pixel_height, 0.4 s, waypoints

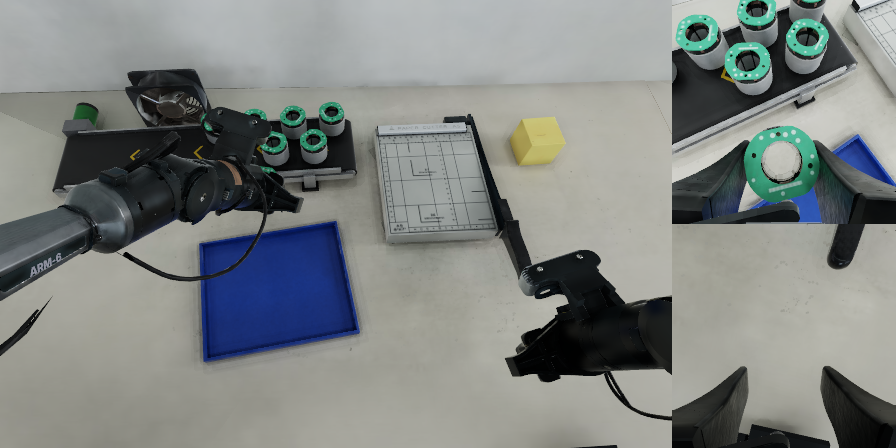R 260 520 97, -4 99 12, 96 0 29, 53. L -107 517 333, 22 82 53, 92 0 -38, 43. Camera 589, 0 89 46, 100 0 0

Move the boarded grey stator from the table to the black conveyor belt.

R547347070500500500501 L243162069498488500494
